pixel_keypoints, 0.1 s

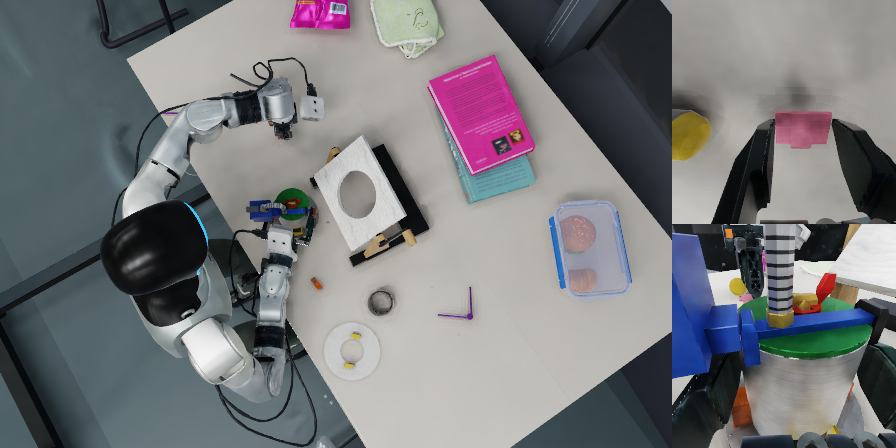R -92 -34 1214, 20 -94 26, 98 19 -5, 71. L -114 -214 1279, 0 23 97, 12 97 -23, 38. Camera 1229, 0 -24 -97

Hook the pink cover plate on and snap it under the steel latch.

R445557503440470499475480500 L444323500451372501448344499
